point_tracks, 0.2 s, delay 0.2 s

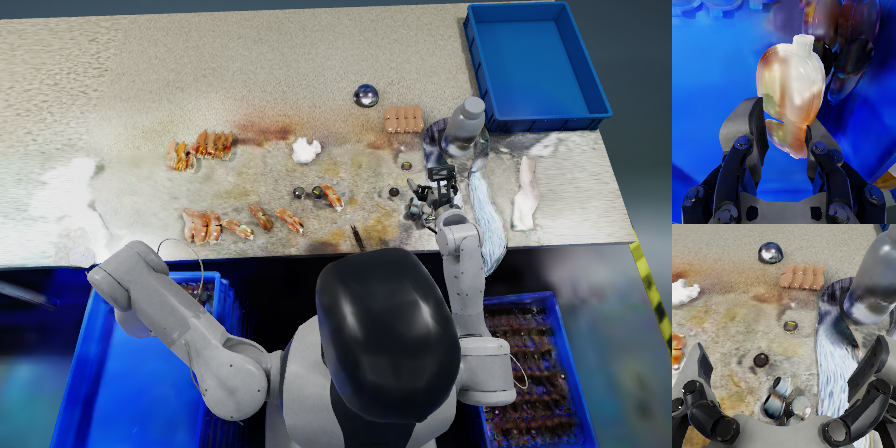R 277 -146 1154, -18 -77 62, 98 -16 9, 126. L -492 341 1220, 1 41 91, 100 2 -2, 29. Camera 1202, -1 -41 -91
0: (442.8, 204.9, 1.080)
1: (405.1, 178.9, 1.147)
2: (452.0, 171.8, 1.161)
10: (164.5, 325.3, 1.111)
11: (188.0, 332.0, 1.219)
12: (172.7, 331.7, 1.221)

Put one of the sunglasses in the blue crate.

10: (164.2, 326.4, 1.115)
11: (186.7, 332.8, 1.224)
12: (173.4, 332.8, 1.224)
